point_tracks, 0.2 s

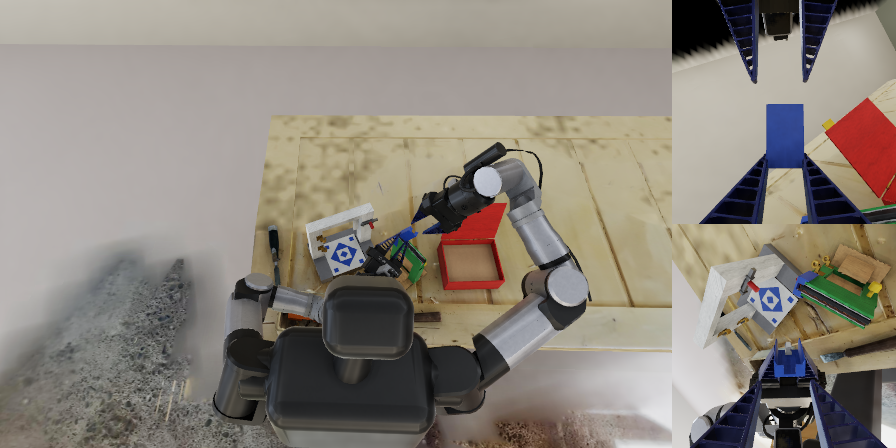R 235 7 1071, -45 34 82, 76 63 16, 43. L 198 42 1130, 63 -77 6, 76 63 16, 29. Camera 1269, -2 -51 -86
0: (449.3, 210.5, 0.973)
1: (411.4, 219.4, 1.067)
2: (427.6, 233.5, 1.076)
10: (377.4, 269.7, 1.123)
11: (408.9, 243.4, 1.134)
12: (396.7, 232.9, 1.126)

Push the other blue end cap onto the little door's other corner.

0: (449.4, 210.5, 0.973)
1: (411.3, 219.3, 1.067)
2: (427.8, 233.6, 1.076)
10: (377.5, 269.7, 1.123)
11: (405.3, 240.2, 1.132)
12: (400.4, 236.0, 1.129)
